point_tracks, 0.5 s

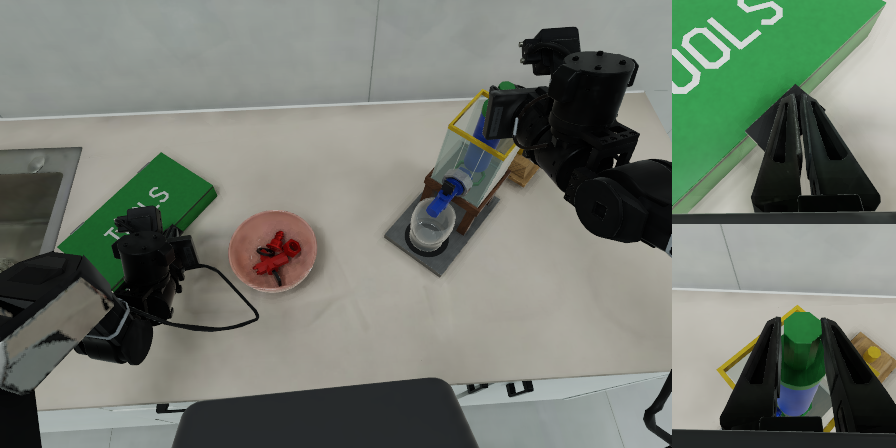R 226 -174 574, -8 -63 77, 100 -9 4, 20. L -285 17 750, -15 -52 84, 98 -16 8, 3. Camera 722, 0 -47 -88
0: (548.4, 135.0, 0.481)
1: (491.6, 93.5, 0.573)
2: (521.2, 91.1, 0.575)
10: (158.0, 277.3, 0.650)
11: (178.0, 232.8, 0.751)
12: (164.5, 234.9, 0.749)

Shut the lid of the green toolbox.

0: (541.3, 152.7, 0.502)
1: (495.7, 105.5, 0.591)
2: (510.1, 104.4, 0.591)
10: (158.1, 278.1, 0.651)
11: (177.8, 234.3, 0.753)
12: (164.8, 236.3, 0.751)
